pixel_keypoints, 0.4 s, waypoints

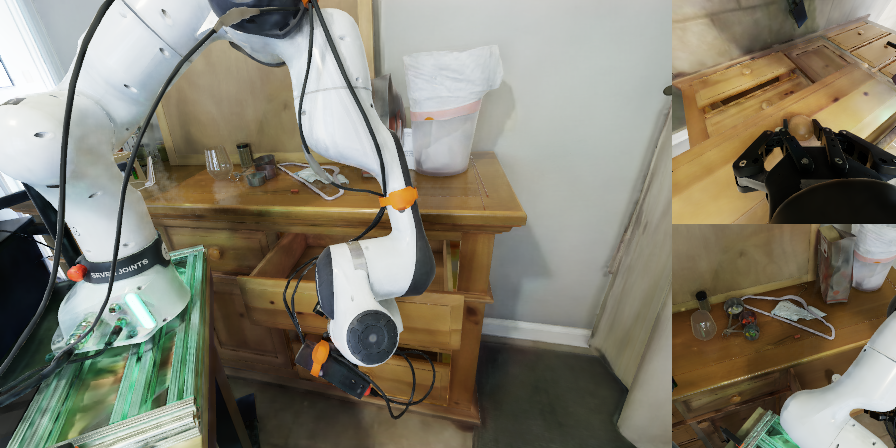R 9 219 750, -12 21 97, -87 -50 0, 46. Camera 349, -10 -88 -46

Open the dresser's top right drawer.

R506673443503667452493659452
